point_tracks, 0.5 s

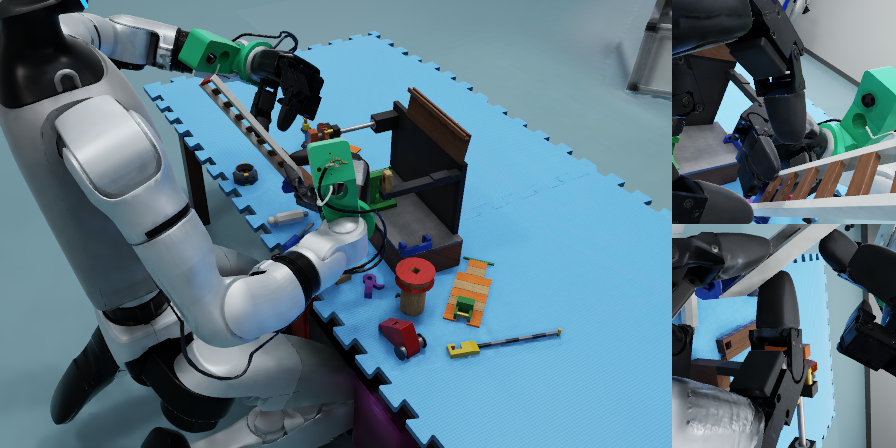R -61 -78 883, -89 -25 39, 43 -75 50, 8, tips 8 80 122, 5 97 116, -42 46 51. L -85 -129 888, -9 97 -23, -64 12 76, 40, tips -7 -63 130, -8 -111 125, -46 -48 60. Camera 655, 0 -79 -62
0: (371.9, 185.7, 0.837)
1: (285.5, 172.9, 0.876)
2: (295.1, 158.2, 0.890)
3: (0.008, 0.080, 0.122)
4: (0.005, 0.097, 0.116)
5: (-0.042, 0.046, 0.051)
10: (282.7, 47.3, 0.915)
11: (260.6, 133.3, 0.911)
12: (286.2, 123.0, 0.865)
13: (-0.007, -0.063, 0.130)
14: (-0.008, -0.111, 0.125)
15: (-0.046, -0.048, 0.060)

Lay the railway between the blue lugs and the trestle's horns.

0: (371.8, 185.7, 0.836)
1: (286.9, 170.8, 0.878)
2: (293.8, 160.2, 0.888)
10: (281.4, 53.8, 0.905)
11: (257.2, 141.4, 0.906)
12: (287.2, 132.4, 0.857)
14: (-0.008, -0.110, 0.124)
